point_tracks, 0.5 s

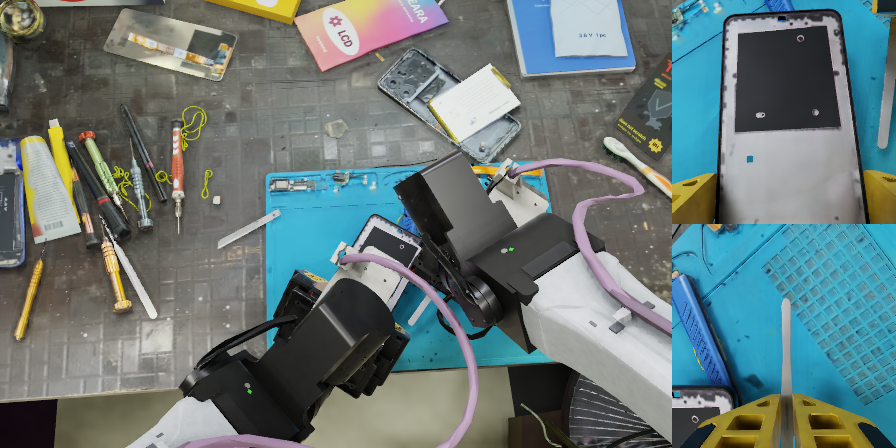R 128 39 667, 5 -1 100, 83 56 -4, 6. L 18 90 658, 33 -25 91, 85 50 -17, 73. Camera 699, 0 -33 -94
0: (476.0, 270.8, 0.547)
1: (446.5, 254.3, 0.667)
2: (466.8, 267.8, 0.666)
10: (312.2, 361.0, 0.549)
11: (392.0, 332.9, 0.650)
12: (315.7, 286.5, 0.666)

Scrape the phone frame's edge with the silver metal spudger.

0: (458.2, 257.4, 0.539)
1: (434.6, 237.6, 0.658)
2: (450.2, 248.6, 0.658)
10: (313.4, 359.6, 0.548)
11: (376.3, 320.7, 0.652)
12: (333.8, 294.8, 0.661)
